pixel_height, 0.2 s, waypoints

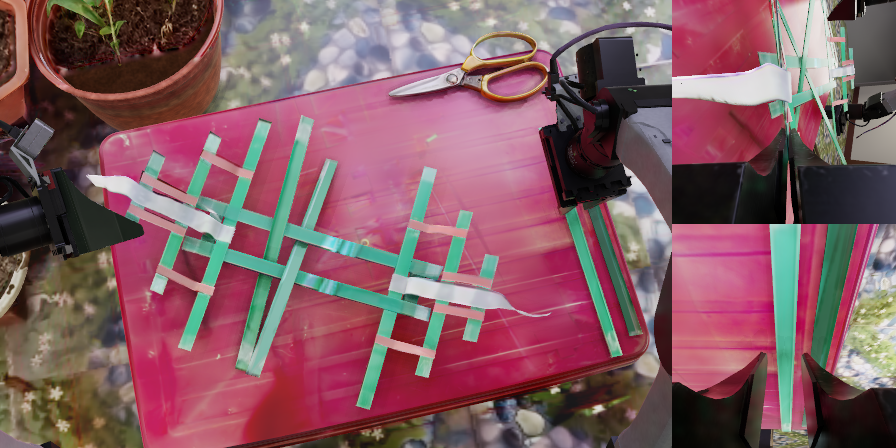R 301 1008 330, -2 99 10, 98 0 20, 28. L -240 937 275, 87 29 39, 39 -90 -21, 2. Camera 1036, 0 96 28, 100 0 0

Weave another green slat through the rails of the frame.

R573196032505498501501 L130227099500500500498
